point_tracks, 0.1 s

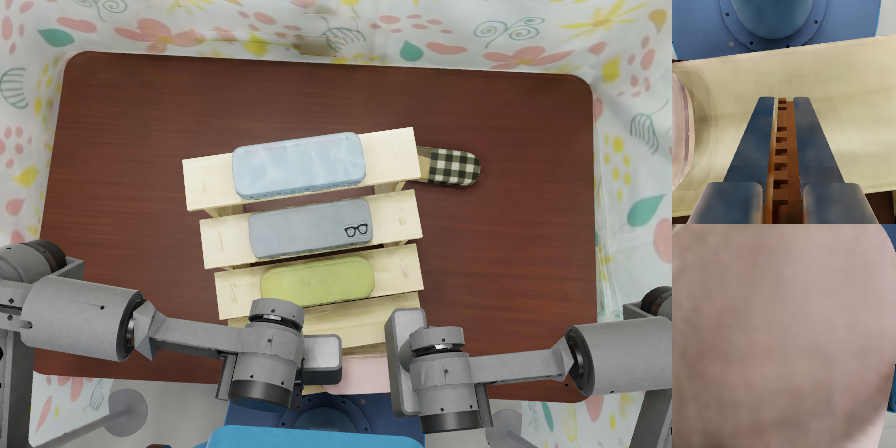R 97 235 833, -4 38 92, 6 92 -38, 67. L -61 238 804, 0 49 87, -100 2 -1, 0. Camera 940, 0 -17 -98
0: (410.0, 362.3, 0.722)
1: (394.3, 344.9, 0.849)
2: (400.3, 401.9, 0.816)
10: (289.9, 359.2, 0.699)
11: (289.6, 380.3, 0.804)
12: (302.7, 379.9, 0.804)

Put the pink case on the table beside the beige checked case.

0: (409.5, 362.0, 0.724)
1: (394.0, 344.7, 0.851)
2: (400.2, 402.0, 0.818)
10: (290.0, 359.2, 0.699)
11: (289.6, 380.3, 0.804)
12: (302.7, 379.9, 0.804)
